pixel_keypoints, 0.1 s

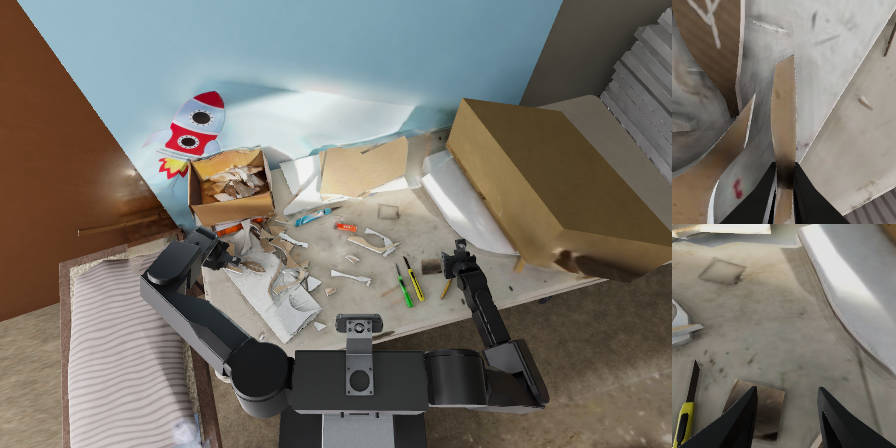R 382 102 1353, -15 -42 89, 98 -19 8, 41. L -399 146 1433, 15 51 84, -39 82 -43, 11. Camera 1355, -2 -48 -88

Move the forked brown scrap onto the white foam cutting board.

R628573500603548500622542500 L374538497387566498389559495
